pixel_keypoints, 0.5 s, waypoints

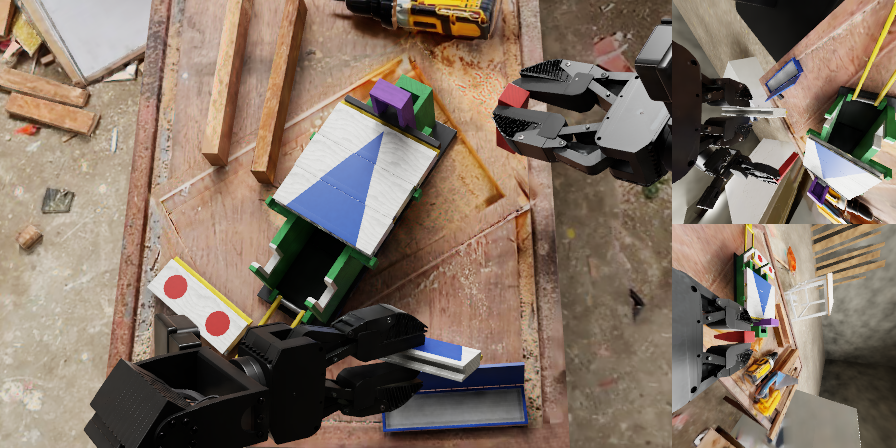R 177 -122 748, -67 -30 68, 55 -82 18, 22. L 67 117 679, 82 -7 57, 6 -98 -20, 15. Camera 849, -17 -33 -93

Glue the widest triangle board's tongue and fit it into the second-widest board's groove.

R789355500671333502684303498 L392676594511589531512620547
